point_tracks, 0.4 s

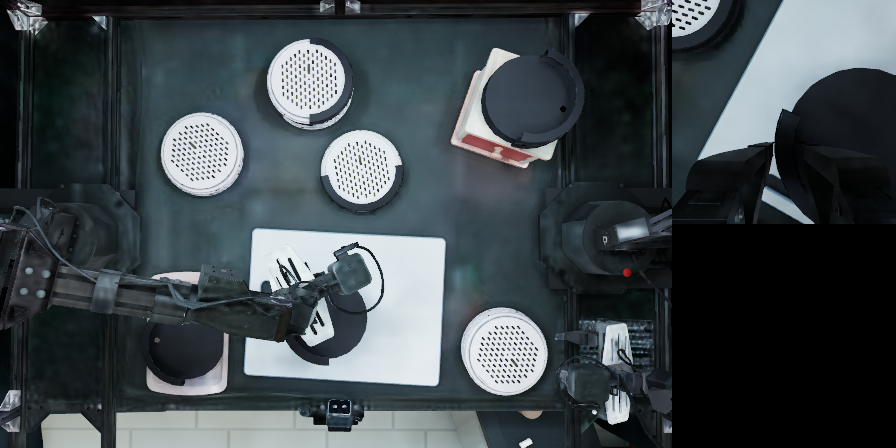R 396 228 800, -39 3 92, 0 100 -3, 50. L -48 98 768, 16 -8 98, 46 89 0, 16. Camera 867, -1 -3 -100
0: (630.6, 373.3, 0.690)
1: (562.7, 334.4, 0.801)
2: (563.2, 374.8, 0.799)
10: (288.2, 300.0, 0.650)
11: (312.2, 292.2, 0.768)
12: (302.2, 272.9, 0.768)

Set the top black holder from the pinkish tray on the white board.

0: (632.4, 376.0, 0.687)
1: (563.8, 336.7, 0.798)
2: (564.3, 377.6, 0.795)
10: (325.2, 290.1, 0.670)
11: (343.2, 280.3, 0.787)
12: (337.9, 270.0, 0.788)
